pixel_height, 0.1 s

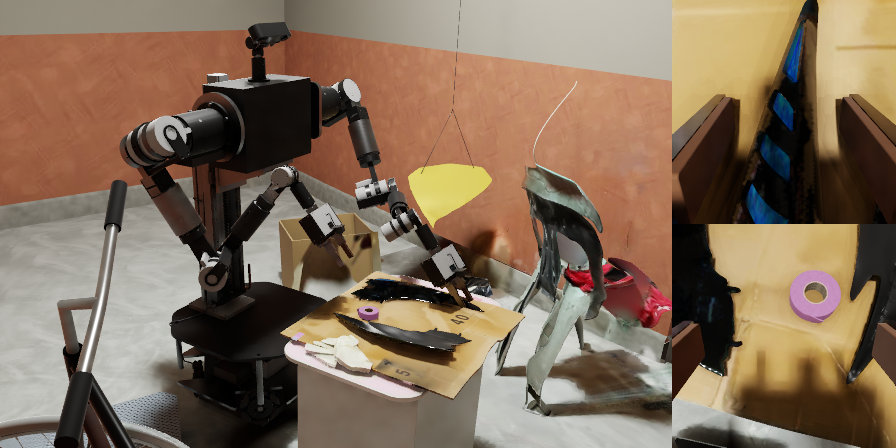R 25 735 1725, 56 78 -27, -37 -6 -93, 71. L 387 867 1709, 51 77 -39, -60 0 -80, 45. Camera 902, 0 34 94, 100 0 0

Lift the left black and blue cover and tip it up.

R344258166501500500498 L465299041500500500501
